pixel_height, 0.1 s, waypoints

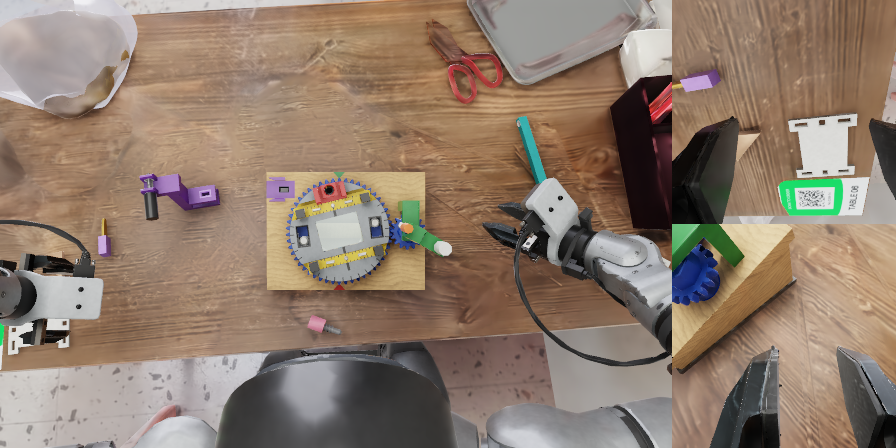R 228 642 170, -61 63 48, 67 8 74, 31. L -362 643 53, 3 100 4, -2 4 -100, 73. Camera 737, 0 97 24, 100 0 0

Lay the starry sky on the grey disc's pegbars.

R498218094500500500501 L047315079497495505501
